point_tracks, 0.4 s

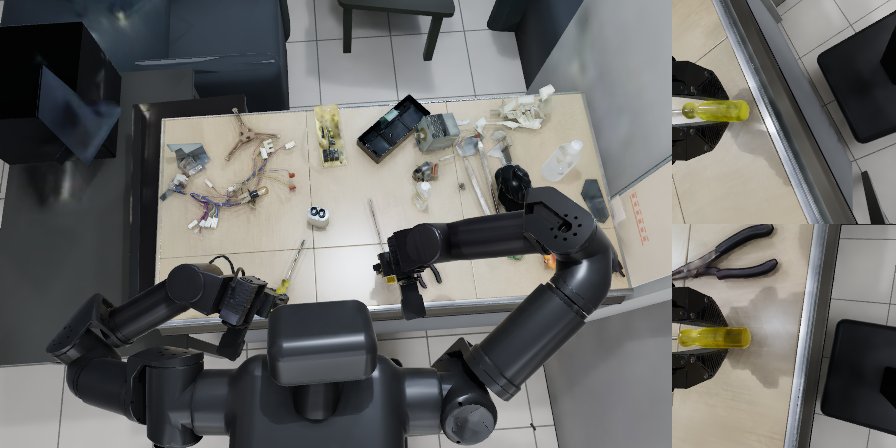R 132 110 1268, -5 17 98, -98 19 -8, 22. L -145 179 1250, 20 9 98, -90 -38 22, 22. Camera 1276, -1 -31 -95
0: (396.7, 263.5, 1.150)
1: (396.9, 266.5, 1.270)
2: (380.5, 269.9, 1.266)
10: (260.4, 299.3, 1.133)
11: (269.8, 293.1, 1.254)
12: (284.8, 300.1, 1.245)

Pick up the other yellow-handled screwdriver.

0: (388.7, 258.5, 1.077)
1: (379.2, 269.3, 1.192)
2: (370.9, 269.4, 1.189)
10: (246.4, 270.8, 1.091)
11: (266.2, 280.7, 1.203)
12: (273.7, 282.3, 1.196)
